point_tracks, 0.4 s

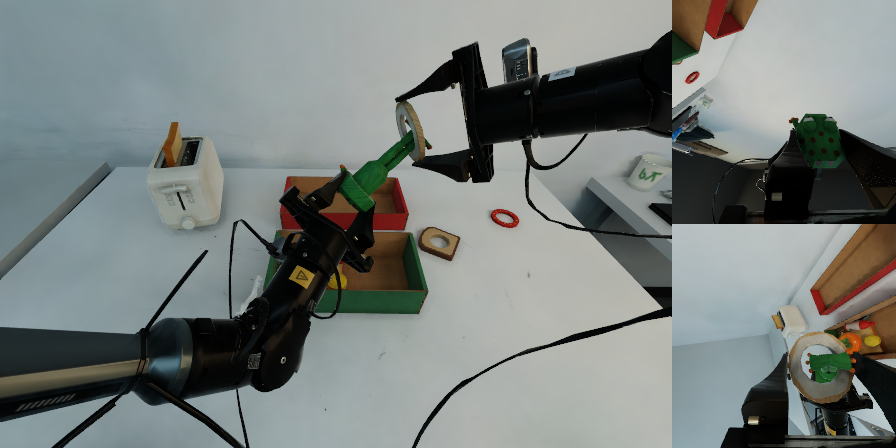R 103 -119 358, -71 -6 70, 35 83 43, 78. L 22 -41 388, 44 -74 51, -69 -64 -34, 52. Camera 512, 2 -73 -68
0: (529.5, 108.9, 0.275)
1: (407.5, 90.1, 0.337)
2: (425.2, 165.7, 0.379)
10: (309.7, 265.3, 0.327)
11: (334.1, 176.0, 0.376)
12: (369.0, 211.6, 0.400)

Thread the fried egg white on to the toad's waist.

0: (512.8, 88.2, 0.267)
1: (391.2, 103.4, 0.344)
2: (425.7, 159.2, 0.378)
10: (309.7, 265.3, 0.327)
11: (344.3, 186.4, 0.383)
12: (359.6, 202.0, 0.394)
